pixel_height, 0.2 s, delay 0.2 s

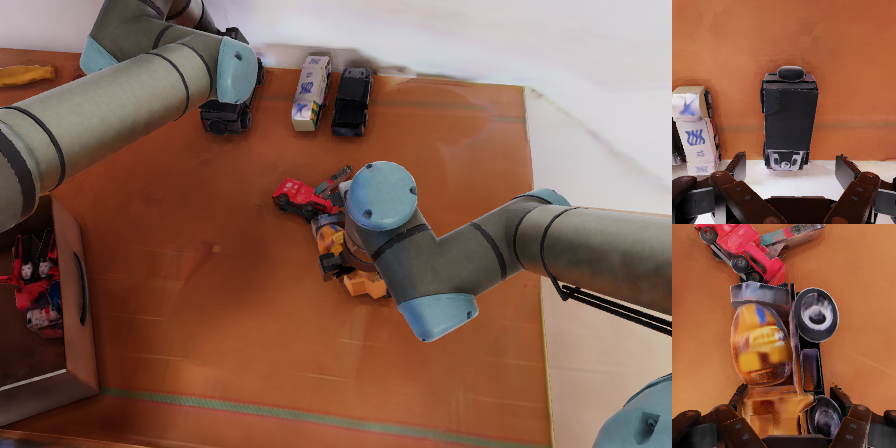R 1 814 420, -7 97 23, 96 0 30, 78. L -253 701 780, 5 92 39, -99 -1 14, 86. Camera 856, -5 85 53, 100 5 0

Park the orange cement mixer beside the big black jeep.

R372231131491495514460 L214060155500500500499
